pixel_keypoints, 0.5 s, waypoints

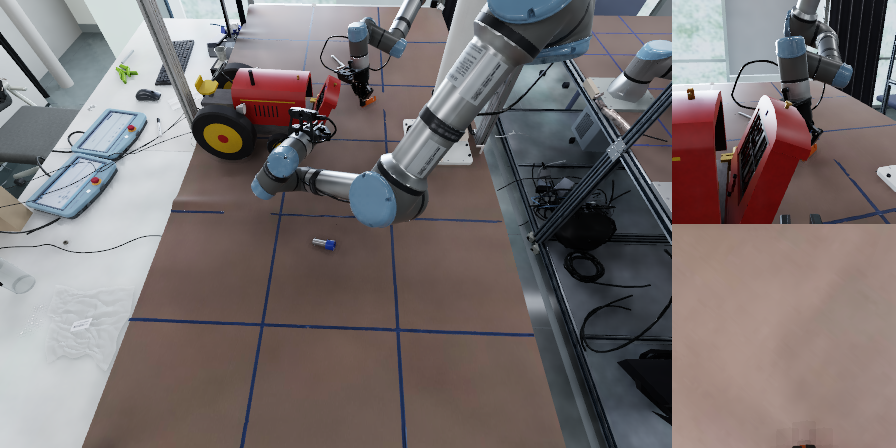R 121 -550 1559, 11 66 74, -61 -54 58, 5. L -58 -330 1144, 28 -55 79, 96 23 -18, 16. Camera 1009, 0 -56 -83

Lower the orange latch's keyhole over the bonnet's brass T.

R529253453528297454526297447 L485322476501310482488316489
